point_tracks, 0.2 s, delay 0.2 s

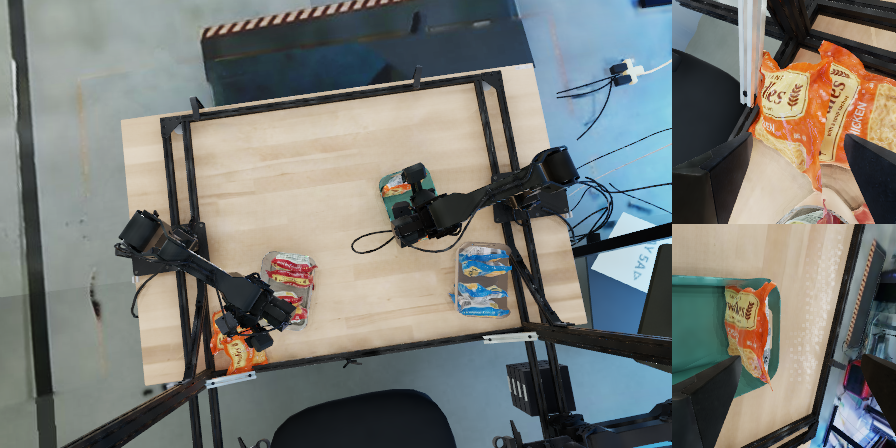R 186 -95 1290, -25 -47 84, -28 -80 -53, 79. L -232 277 1315, -24 65 72, -58 -69 43, 61. Camera 1448, 0 -15 -99
0: (430.0, 207.2, 1.188)
1: (414.7, 202.0, 1.316)
2: (406.5, 168.6, 1.263)
10: (250.1, 308.0, 1.228)
11: (236.5, 320.9, 1.332)
12: (252.6, 345.8, 1.298)

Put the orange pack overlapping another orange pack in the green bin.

0: (430.0, 207.2, 1.188)
1: (414.7, 202.1, 1.316)
2: (406.5, 168.4, 1.263)
10: (250.2, 310.0, 1.233)
11: (237.0, 323.0, 1.337)
12: (252.7, 347.5, 1.303)
